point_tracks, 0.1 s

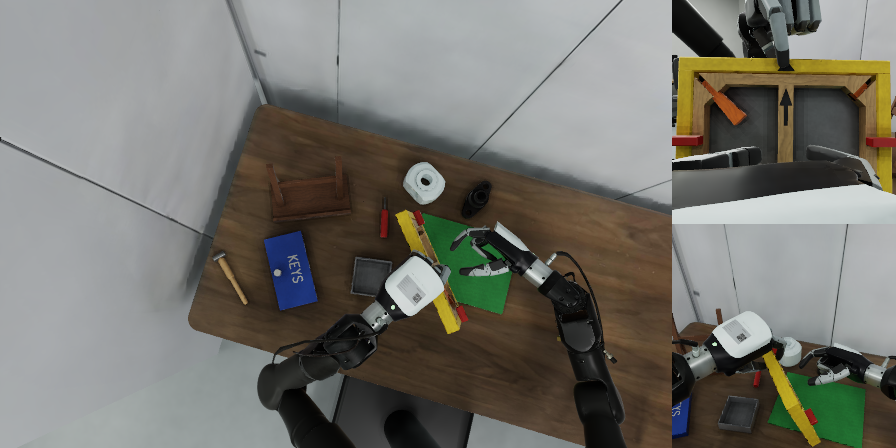R 265 75 1074, -93 35 -9, -36 -92 14, 40, tips -56 121 172, -52 181 168, -38 120 98, -57 127 97, -78 130 93. L 182 96 994, 36 -4 93, 84 -41 -35, 25, tips 61 129 171, 57 175 164, 42 123 105, 60 125 99, 80 126 100. Camera 1218, 0 -15 -99
0: (509.2, 238.9, 1.085)
1: (464.6, 271.7, 1.070)
2: (453.6, 245.8, 1.078)
3: (-0.056, 0.121, 0.172)
4: (-0.052, 0.181, 0.168)
5: (-0.038, 0.120, 0.098)
6: (-0.057, 0.127, 0.097)
7: (-0.078, 0.130, 0.093)
10: (414.3, 280.8, 0.882)
11: (437.6, 267.7, 0.986)
12: (417.1, 276.2, 1.002)
13: (0.061, 0.129, 0.171)
14: (0.057, 0.175, 0.164)
15: (0.042, 0.123, 0.105)
16: (0.060, 0.125, 0.099)
17: (0.080, 0.126, 0.100)

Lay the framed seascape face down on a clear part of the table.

0: (508.0, 239.1, 1.085)
1: (463.4, 271.6, 1.071)
2: (452.8, 247.2, 1.078)
10: (415.0, 281.8, 0.878)
11: (433.6, 270.4, 0.985)
12: (424.5, 274.1, 0.992)
14: (0.057, 0.176, 0.164)
